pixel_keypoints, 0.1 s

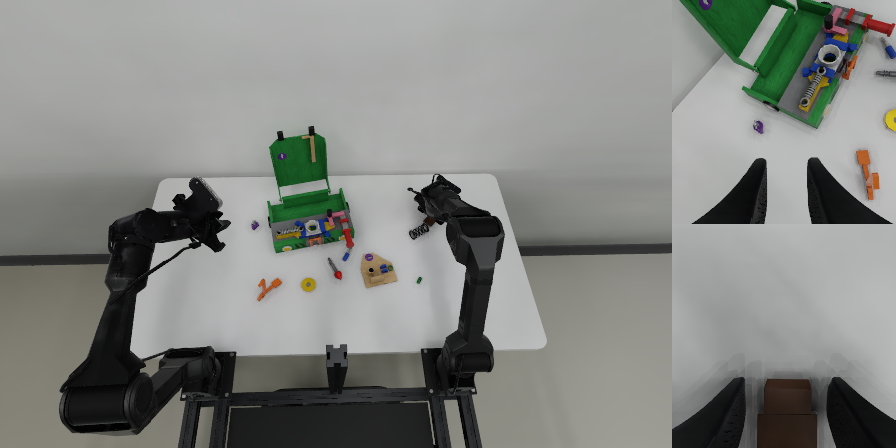R 322 -28 1145, 24 26 94, 73 58 -35, 43. L -257 -9 783, 33 -8 94, 67 73 -17, 19. Camera 991, 1 -50 -87

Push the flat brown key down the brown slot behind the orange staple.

R600469502592479500605492503 L346501500390502501382487499
